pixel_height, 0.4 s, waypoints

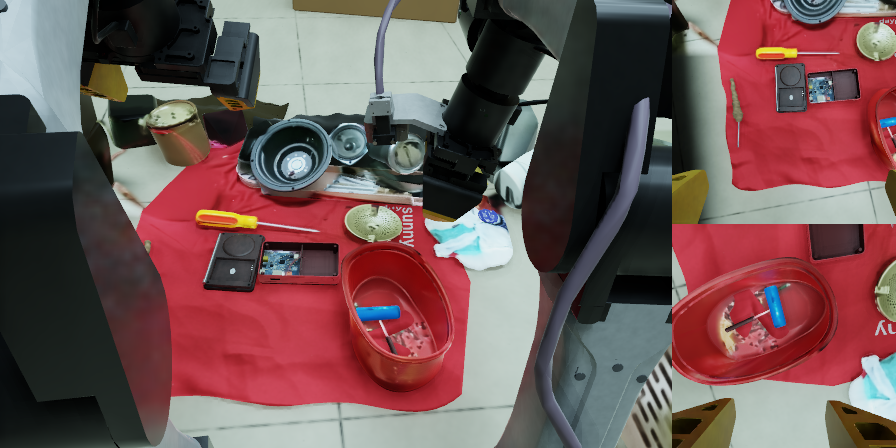R 114 353 456, -25 97 3, 16 1 99, 45. L -134 225 431, 3 87 50, 100 2 -9, 94. Camera 551, 2 66 76, 100 -3 0

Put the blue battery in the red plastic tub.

R434180215501506510501 L175091327500500500500
